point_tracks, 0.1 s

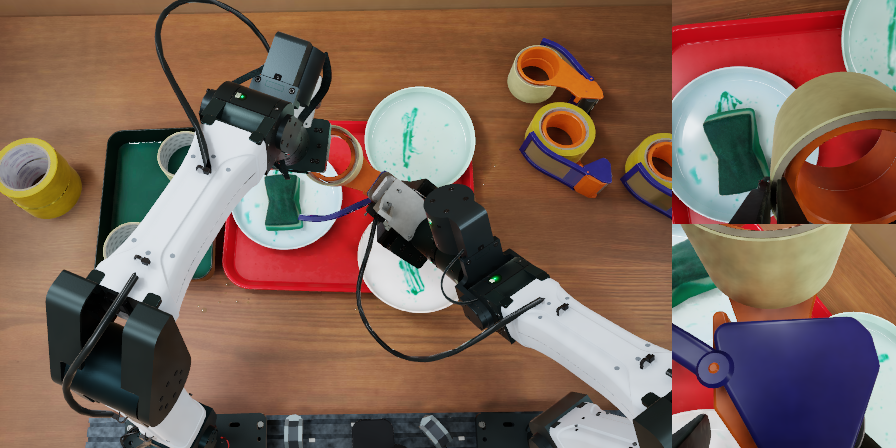R 85 -30 815, -43 -45 78, 60 -79 -12, 59. L -49 -101 786, 13 -1 99, 98 12 -13, 5. Camera 890, -2 -33 -94
0: (443.0, 242.7, 0.721)
1: (378.1, 225.0, 0.819)
2: (411.7, 181.5, 0.810)
10: (281.1, 138.8, 0.667)
11: (309.2, 152.1, 0.785)
12: (291.9, 150.2, 0.788)

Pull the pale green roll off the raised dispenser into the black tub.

0: (440.9, 236.5, 0.712)
1: (374.0, 217.4, 0.809)
2: (409.3, 173.5, 0.799)
10: (281.1, 138.8, 0.667)
11: (307.6, 151.9, 0.785)
12: (293.6, 150.4, 0.787)
